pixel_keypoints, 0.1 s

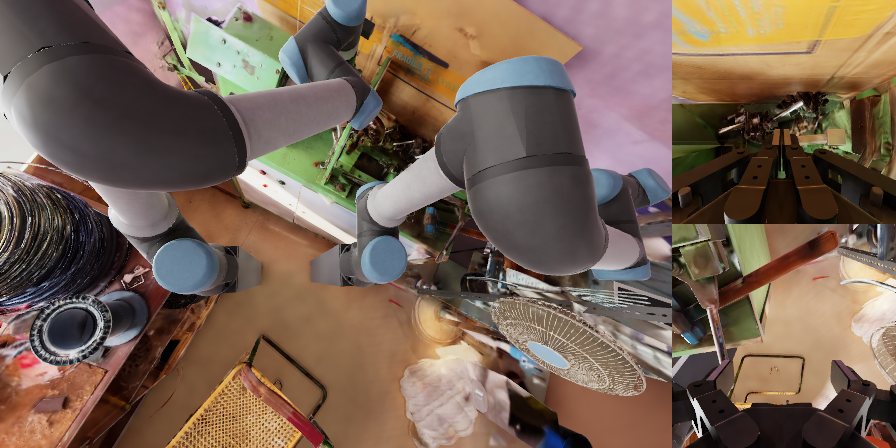R 546 41 762, -38 43 82, 78 63 3, 85. L 9 -438 746, -4 -10 99, 87 48 8, 1. Camera 828, 20 -20 -96

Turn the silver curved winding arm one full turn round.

R723494500 L505245502504282501501278502
